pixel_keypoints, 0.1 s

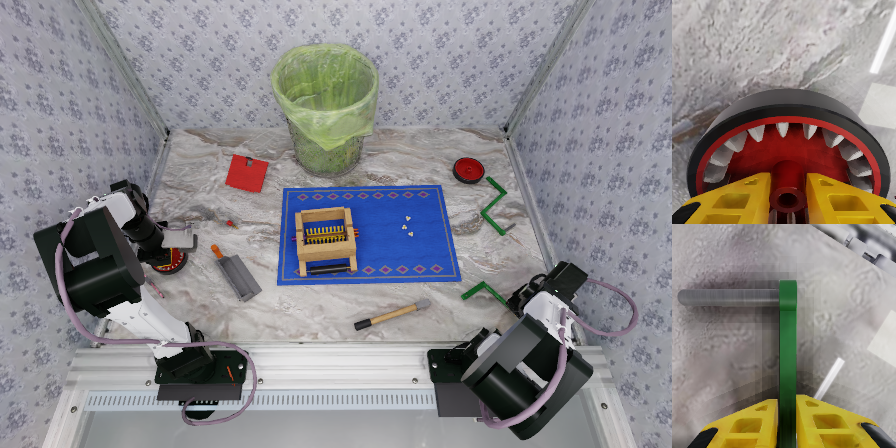R 466 216 839, 35 30 89, 52 73 -45, 8. L -442 83 904, 0 50 86, 19 85 -49, 17. Camera 853, -1 -50 -87

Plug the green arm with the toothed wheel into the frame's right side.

R699625496688626495693636499 L310514494332551500332541491
